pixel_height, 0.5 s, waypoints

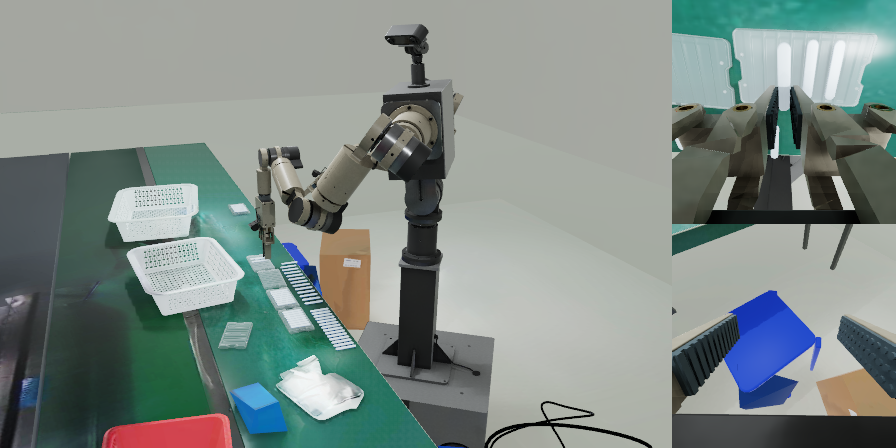R -133 818 2616, -72 65 22, 30 1 95, 76. L -219 790 1892, 0 100 0, -37 0 93, 9. Base. Head 50 48. Camera 832, 0 34 94, 100 0 0

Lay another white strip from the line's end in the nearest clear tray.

L266258028500504500499 B500500500 E500499
